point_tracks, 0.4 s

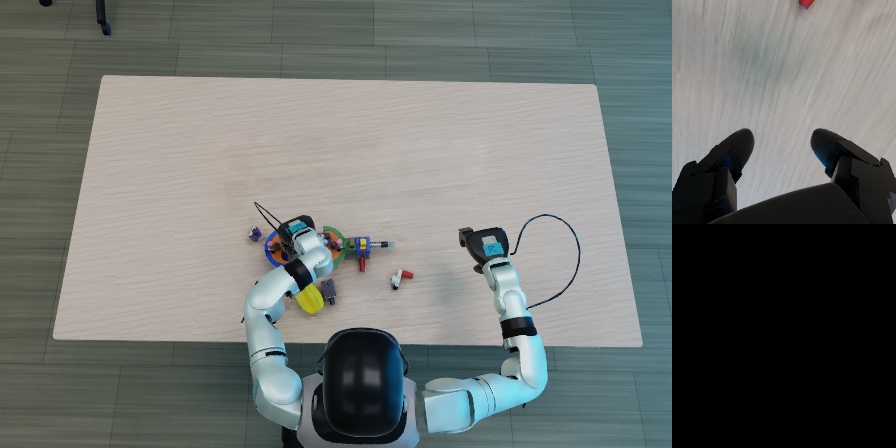R 316 75 1084, -2 29 96, -41 -88 25, 48, tips -13 53 128, -13 109 126, -47 42 56. L -63 66 1138, 22 60 77, -24 -73 64, 0, tips 8 77 122, 8 84 125, 46 40 54. Camera 1200, 1 -30 -95
0: (487.2, 243.0, 0.969)
1: (477.0, 268.5, 1.076)
2: (463.0, 242.9, 1.093)
3: (-0.013, 0.053, 0.128)
4: (-0.013, 0.109, 0.126)
5: (-0.047, 0.042, 0.056)
10: (296.9, 221.3, 1.046)
11: (309.9, 247.7, 1.145)
12: (311.5, 253.9, 1.132)
13: (0.008, 0.077, 0.122)
14: (0.008, 0.084, 0.125)
15: (0.046, 0.040, 0.054)

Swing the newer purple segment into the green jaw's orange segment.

0: (487.2, 243.0, 0.969)
1: (477.6, 269.8, 1.075)
2: (462.4, 241.7, 1.094)
4: (-0.013, 0.108, 0.126)
10: (297.6, 229.2, 1.044)
11: (308.9, 248.2, 1.152)
12: (310.6, 255.1, 1.142)
